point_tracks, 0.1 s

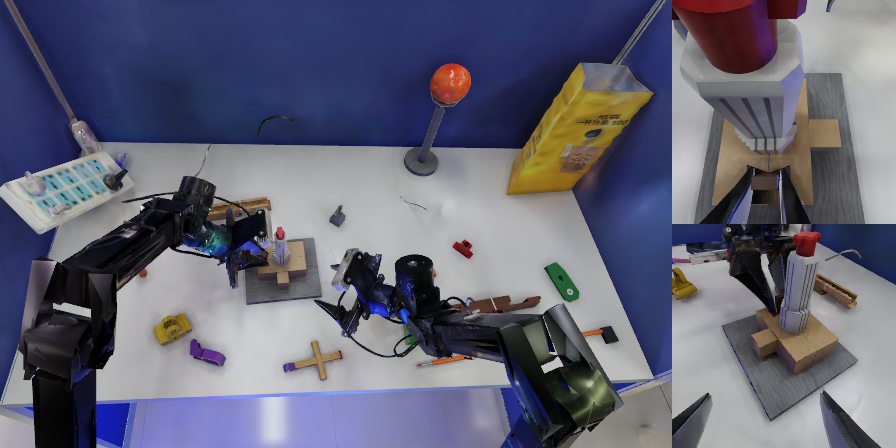R -15 117 855, -86 -13 48, 39 -79 48, 73. L -147 66 901, 64 32 70, 16 83 -53, 16. Camera 853, 8 -54 -84
0: (386.4, 299.9, 0.797)
1: (317.8, 307.9, 0.833)
2: (337.3, 265.9, 0.877)
10: (211.4, 239.3, 0.817)
11: (262.6, 265.1, 0.891)
12: (261.3, 249.5, 0.910)

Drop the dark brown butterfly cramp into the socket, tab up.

0: (384.2, 273.5, 0.813)
1: (320.4, 299.6, 0.847)
2: (333.3, 250.2, 0.899)
10: (211.6, 239.0, 0.816)
11: (263.8, 267.4, 0.885)
12: (262.0, 245.9, 0.911)
